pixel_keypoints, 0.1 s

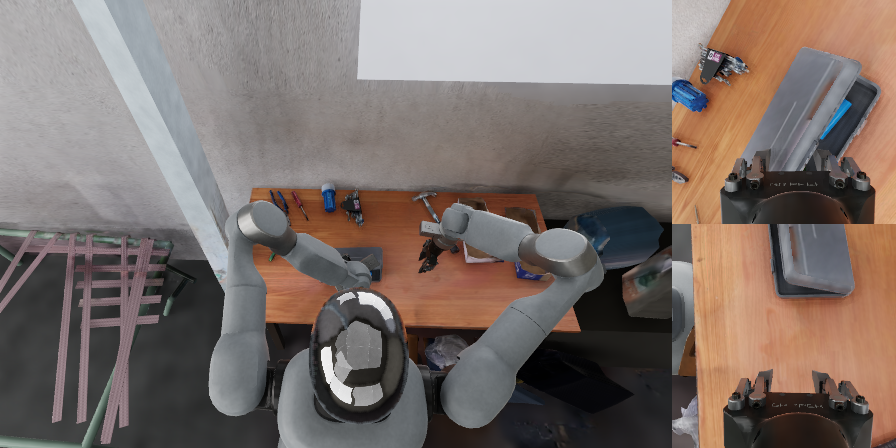R 295 146 1366, -20 52 83, 14 -82 55, 48. L 45 147 1413, -1 -3 100, 52 86 3, 51. Camera 1343, -1 -55 -83

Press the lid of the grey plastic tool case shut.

R597538500583577498584547502 L515582508519588507507560507
